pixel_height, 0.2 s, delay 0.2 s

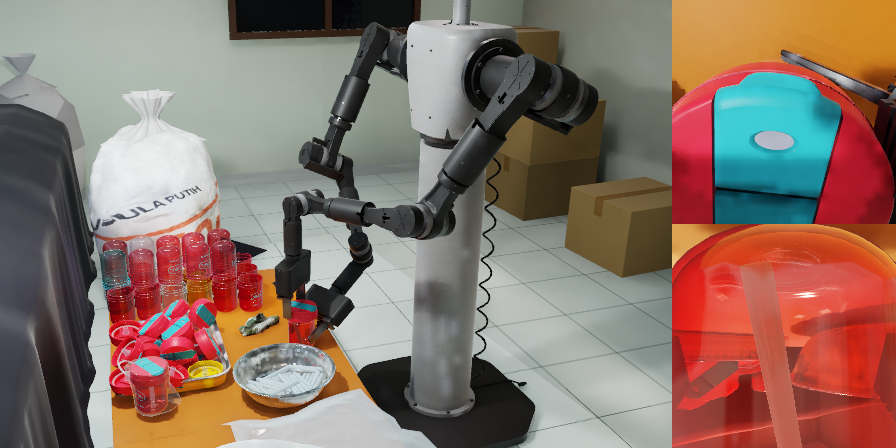R -90 947 1738, -60 50 -62, 72 0 -69, 71. L -111 873 1744, 0 100 0, 36 0 93, 79. Camera 987, 0 34 94, 100 0 0

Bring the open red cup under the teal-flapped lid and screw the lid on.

R302333041500500500483 L296307112500536500485
